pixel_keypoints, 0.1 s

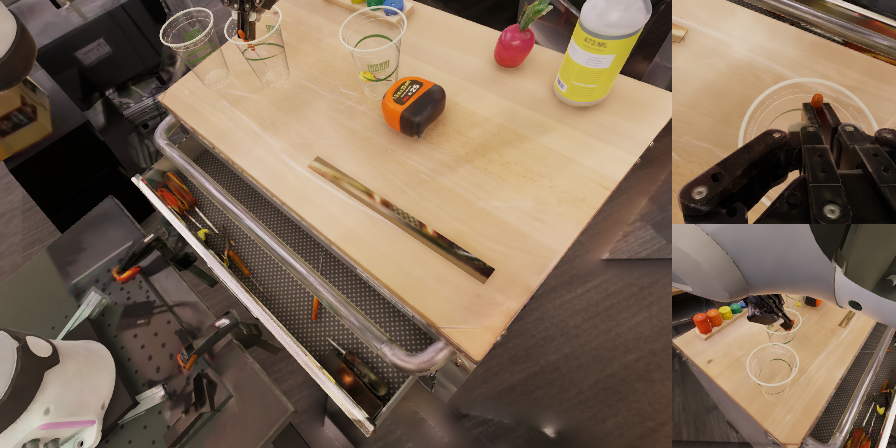R -138 -298 594, -9 93 36, -92 -22 32, 8. Camera 451, -20 -46 -86

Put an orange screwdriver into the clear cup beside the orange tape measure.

R415108504421213509410213505
